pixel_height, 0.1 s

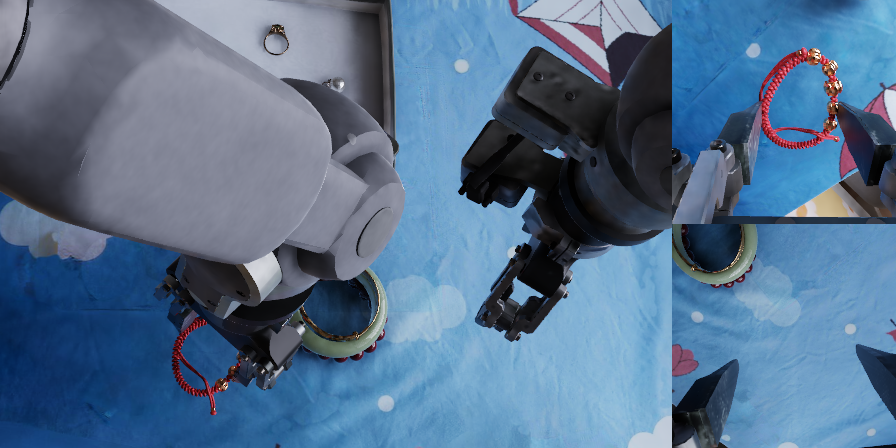R 293 760 271, 0 100 4, 47 -3 88, 81. L 85 793 210, -1 100 -1, 77 0 -63, 48. Camera 863, 20 91 36, 98 -21 0

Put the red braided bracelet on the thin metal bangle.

R570274110497501500506 L254330071501470500490
